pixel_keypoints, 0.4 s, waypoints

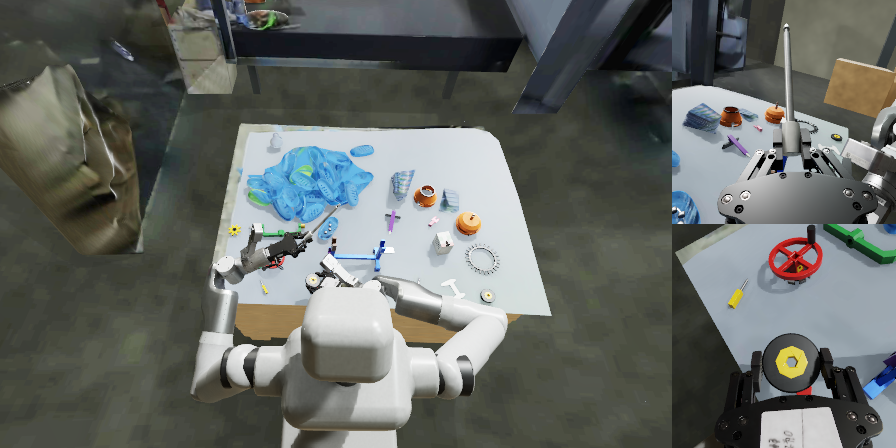R -72 195 1215, -75 -8 65, 54 -64 55, 51. L -89 42 1099, 91 -41 4, 33 68 -65, 16. Camera 1243, 1 -51 -86

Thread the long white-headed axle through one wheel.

R524591478488585468498567468 L433536492470519500469511488
